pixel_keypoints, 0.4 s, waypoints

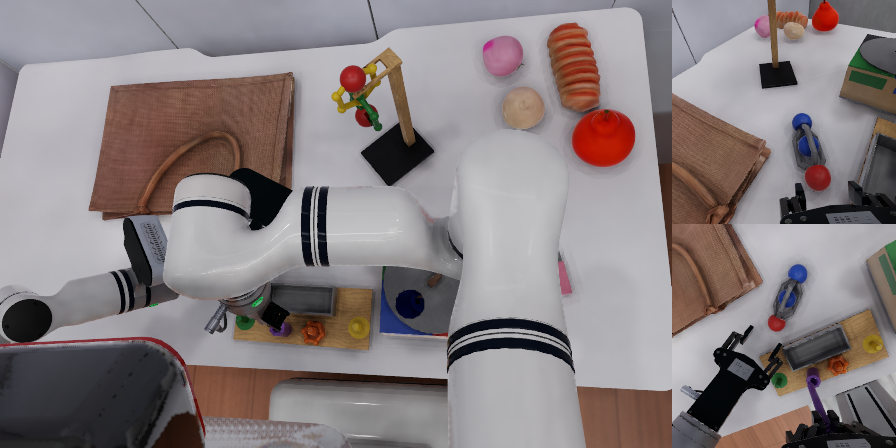R -103 118 697, -3 35 94, 88 45 -14, 9. L -134 58 838, 73 -16 66, 48 82 -33, 49. Camera 831, -22 -25 -94

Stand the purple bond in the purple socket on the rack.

R395609519411637514421652511 L347580500426584499406526501
